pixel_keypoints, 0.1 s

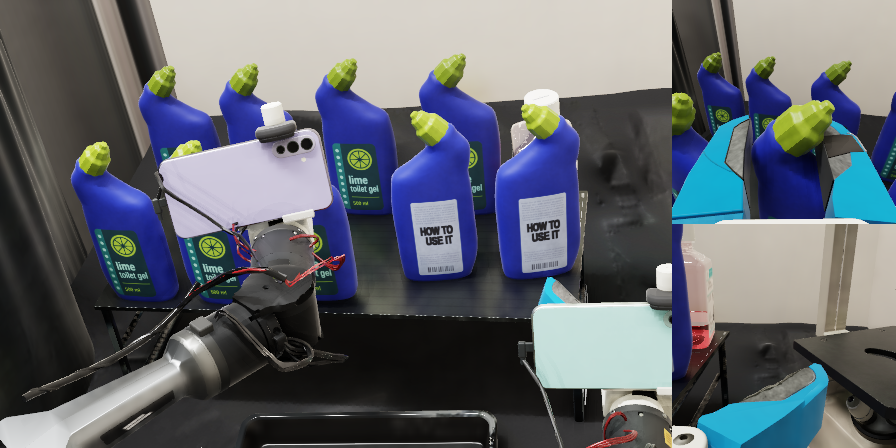R 300 61 969, 25 -59 77, 96 5 -28, 141. L -66 -77 1055, -6 -49 87, 99 -17 -3, 56. Camera 883, -16 -81 -57

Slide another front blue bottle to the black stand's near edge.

R790712500709581501869597499 L446492511461412512430420510
